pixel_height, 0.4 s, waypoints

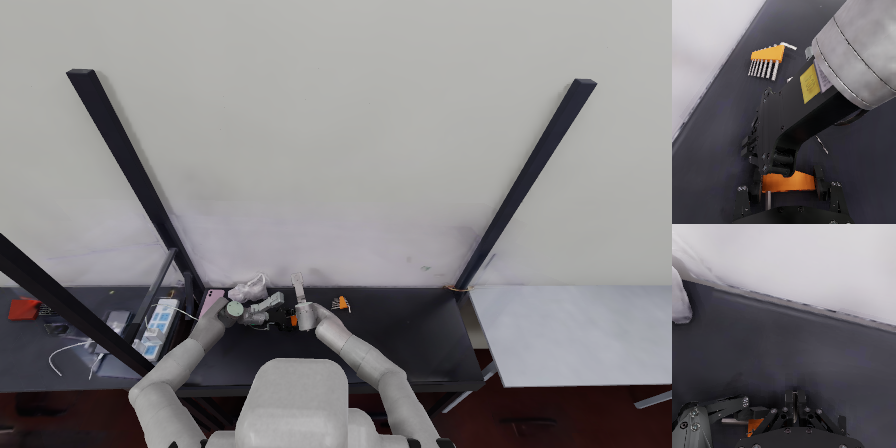R -116 1136 605, -16 82 55, 96 0 27, 4. L -145 1135 554, 79 57 21, 26 0 -97, 56. Camera 1151, 2 72 70, 100 -3 0

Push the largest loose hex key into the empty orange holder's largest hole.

R298309015500500500496 L293320015500500500485
